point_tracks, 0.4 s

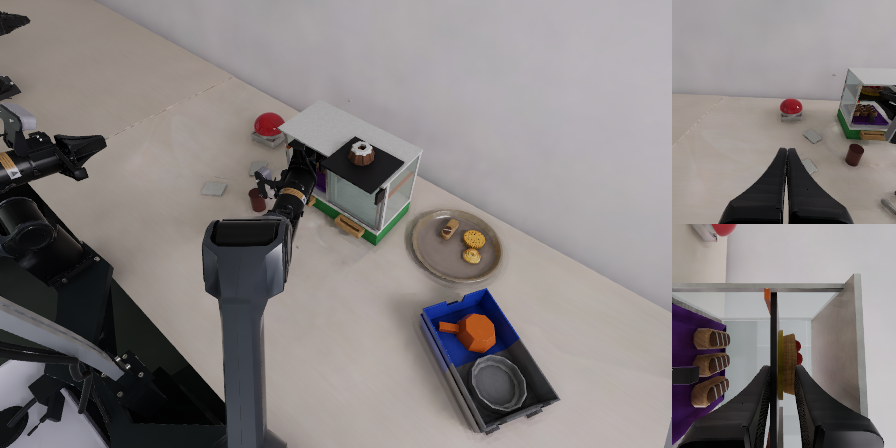R -56 -157 835, 24 -77 60, -1 -62 -79, 19. L -459 -157 710, 60 -46 66, 79 49 -38, 0. Camera 698, 0 -63 -78
0: (294.8, 192.2, 0.764)
1: (311.6, 160.8, 0.851)
2: (310.6, 147.6, 0.820)
10: (25.0, 164.5, 0.631)
11: (99.8, 144.6, 0.706)
12: (94.2, 140.4, 0.714)

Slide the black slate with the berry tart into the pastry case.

0: (292.9, 199.6, 0.757)
1: (310.2, 168.1, 0.846)
2: (309.1, 154.5, 0.815)
10: (24.9, 164.5, 0.631)
11: (99.7, 144.5, 0.706)
12: (94.0, 140.3, 0.714)
